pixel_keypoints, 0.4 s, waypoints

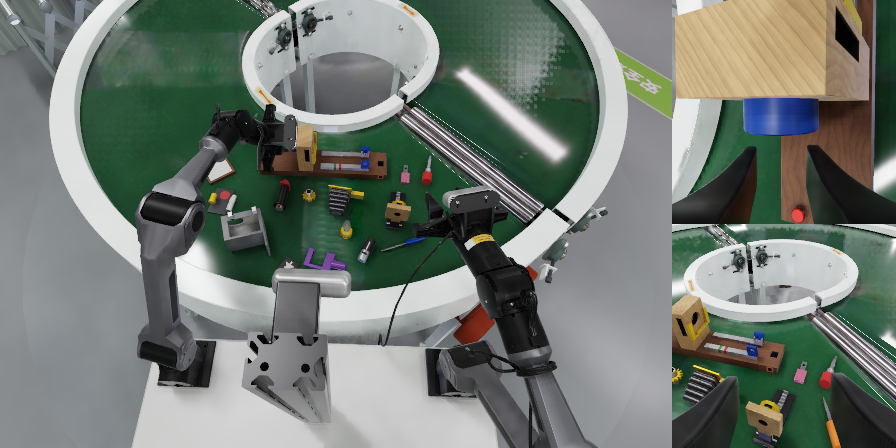R 199 -48 739, -19 -64 74, 98 -20 9, 53. L -136 -208 1046, 35 0 93, -4 100 2, 29. Camera 921, 1 -47 -88

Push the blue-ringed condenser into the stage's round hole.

R637526500588466499628454500 L427366500452393499452369500
